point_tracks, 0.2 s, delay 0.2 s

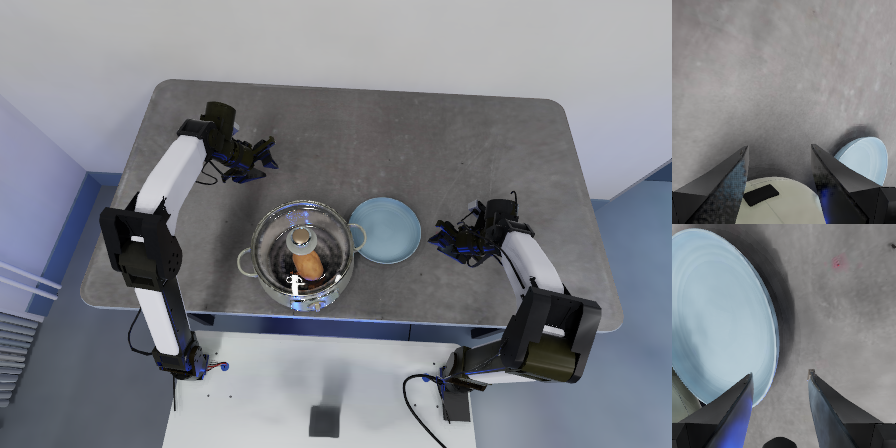R 252 51 893, -50 9 86, 73 58 36, 32. L -168 -135 891, 49 15 86, 80 -46 -38, 39. Camera 902, 2 -42 -91
0: (476.0, 242.5, 0.789)
1: (429.5, 238.5, 0.883)
2: (442.5, 250.1, 0.902)
10: (233.6, 155.1, 0.788)
11: (277.6, 164.3, 0.880)
12: (260.6, 176.4, 0.902)

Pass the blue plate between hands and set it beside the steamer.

0: (475.0, 242.7, 0.793)
1: (428.4, 240.1, 0.886)
2: (441.2, 251.6, 0.904)
10: (238.7, 151.4, 0.800)
11: (281.5, 163.2, 0.891)
12: (264.7, 175.3, 0.912)
